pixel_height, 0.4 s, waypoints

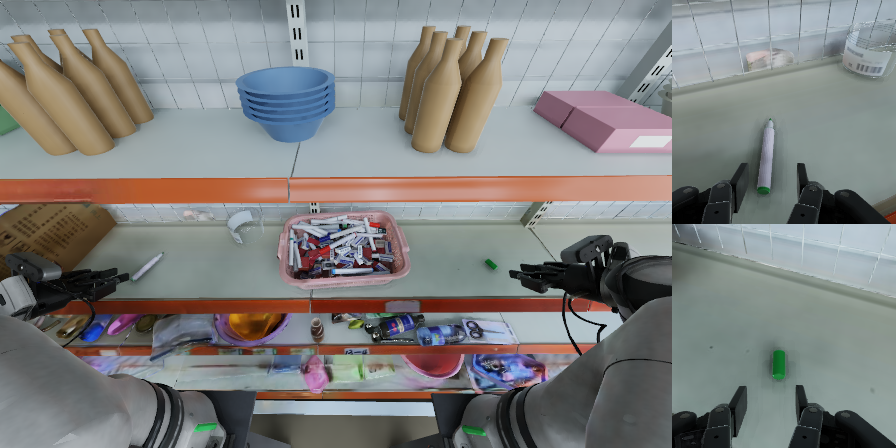R 500 559 368, -33 68 65, 90 2 44, 45. L -598 559 359, 32 57 76, 92 -1 -38, 45. Camera 622, 0 71 70, 100 1 0

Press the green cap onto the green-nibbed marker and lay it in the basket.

R520272059498501496501 L118274060500500499499
